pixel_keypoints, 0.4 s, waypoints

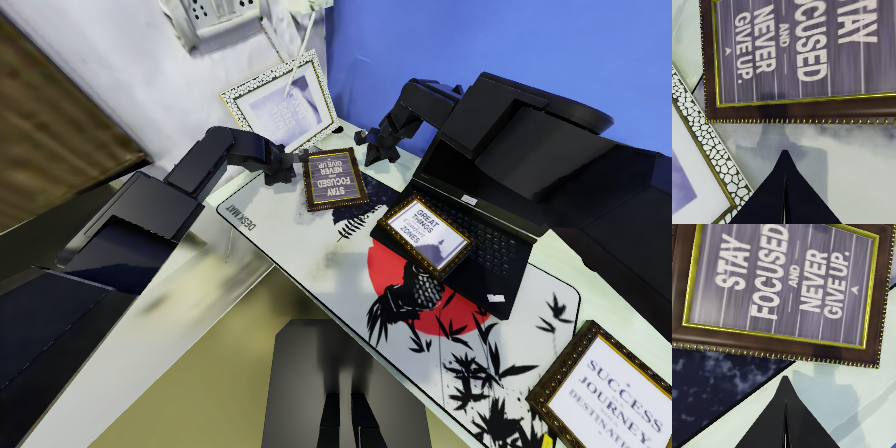R 100 -189 628, -43 44 79, -29 -90 34, 0. L -132 -147 611, 35 11 93, 10 98 -15, 0. Base. Camera 494, -1 -50 -86

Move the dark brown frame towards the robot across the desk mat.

R556371509532418507530411507 L433408501459436501459427500 B500500500
